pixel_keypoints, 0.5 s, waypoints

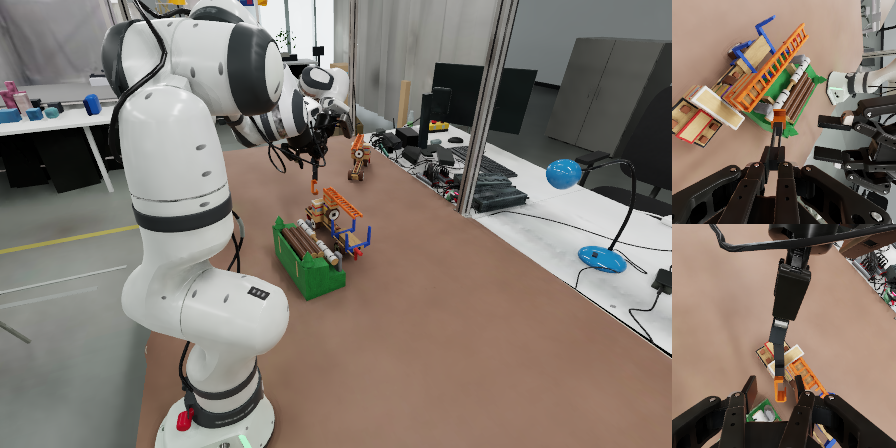R -87 -197 1090, 18 50 85, 98 -5 -18, 49. L -72 -220 1164, -24 95 -22, -18 -26 -95, 12. Camera 716, 0 -85 -53

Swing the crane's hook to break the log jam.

R463370496465412495482409496 L488361499478404505480408495
